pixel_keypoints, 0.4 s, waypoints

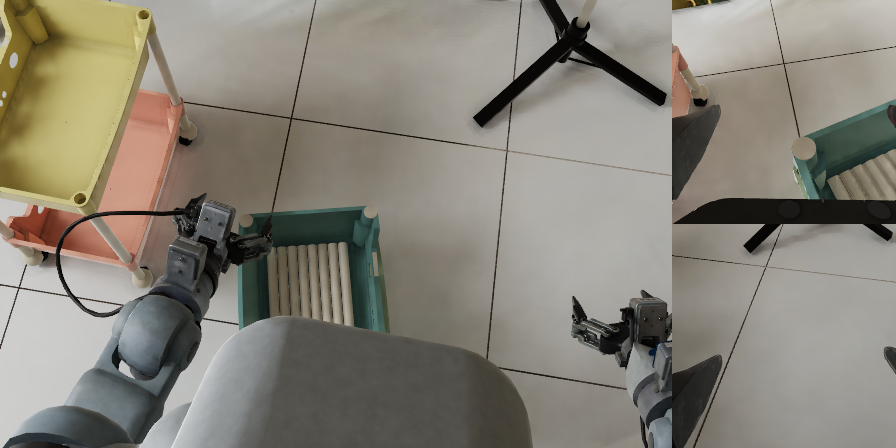R 400 103 1191, -6 -53 84, 100 -8 2, 101. L -145 -28 1203, 23 -55 80, 95 31 -6, 101. Camera 1354, 0 -35 -94

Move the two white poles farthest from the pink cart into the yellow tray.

L387539491436490499391470497
